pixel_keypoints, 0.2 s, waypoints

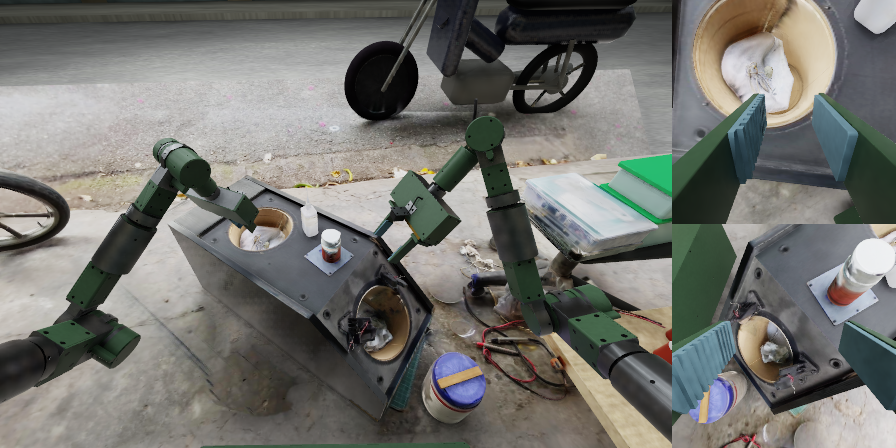R 116 45 651, -54 71 45, -28 -66 70, 78. L -237 2 761, 20 45 87, 89 29 -36, 34. Base. Camera 933, 0 -73 -69

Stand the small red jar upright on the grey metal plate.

R611480455587571447561519457 L365482427408521429392506444
